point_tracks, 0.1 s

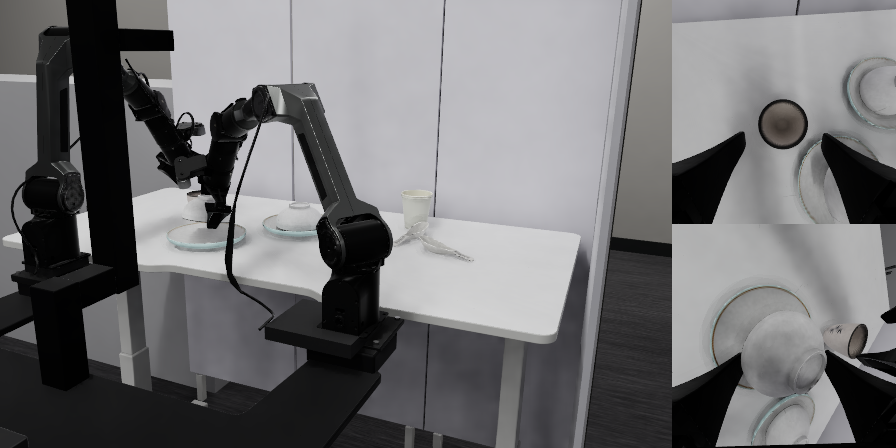R -281 -36 1403, -31 73 60, -26 -68 69, 97. L -346 -104 1541, 31 73 61, 83 11 -54, 91. Camera 426, 1 -96 -27
0: (220.1, 165.2, 1.330)
1: (212.6, 226.0, 1.362)
2: (206.0, 191.0, 1.443)
10: (171.1, 141.2, 1.467)
11: (210.5, 182.8, 1.510)
12: (178.1, 179.6, 1.571)

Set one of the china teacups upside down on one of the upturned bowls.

0: (215.8, 167.5, 1.325)
1: (214.3, 223.7, 1.375)
2: (201.1, 196.6, 1.428)
10: (172.0, 141.9, 1.466)
11: (210.3, 184.6, 1.509)
12: (178.9, 178.9, 1.573)
